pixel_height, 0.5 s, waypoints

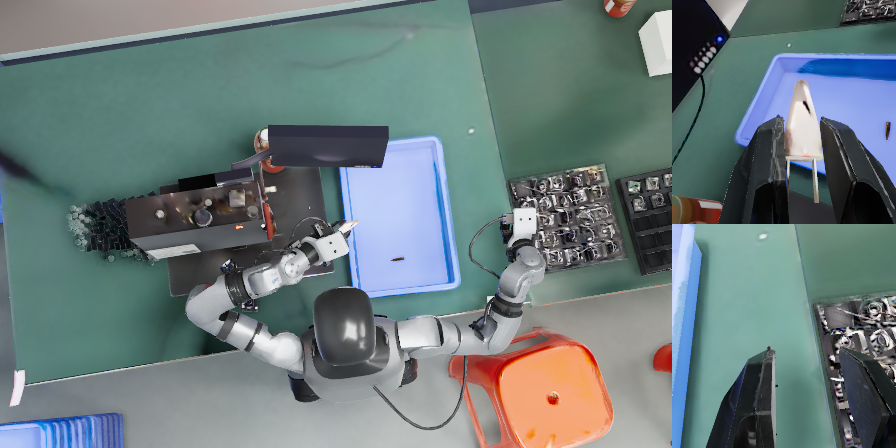R 402 1864 374, -5 65 76, 100 0 6, 35. L 18 1730 324, 68 45 58, 45 36 -82, 19. Camera 2013, 0 98 19, 100 0 0

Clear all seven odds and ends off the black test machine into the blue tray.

R513217149500500500501 L383227136479496496481
